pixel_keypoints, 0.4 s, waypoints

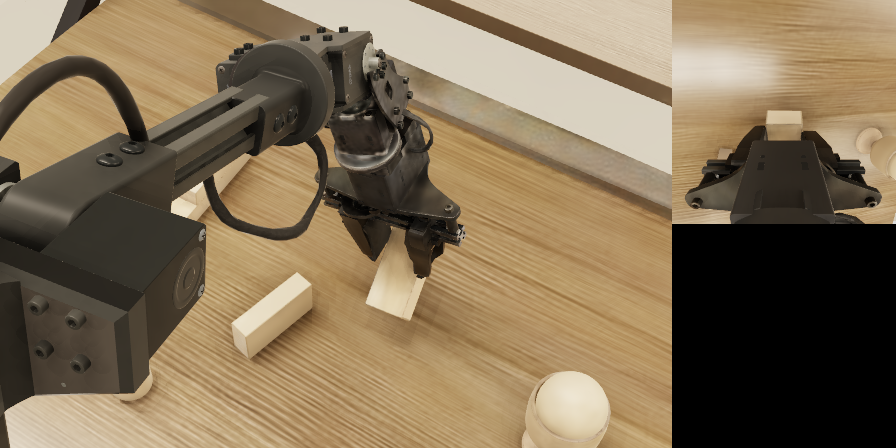R 43 15 639, 25 61 75, 83 26 -49, 29. Camera 576, 0 -62 -79

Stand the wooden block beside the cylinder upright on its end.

R451498441546590445566613462
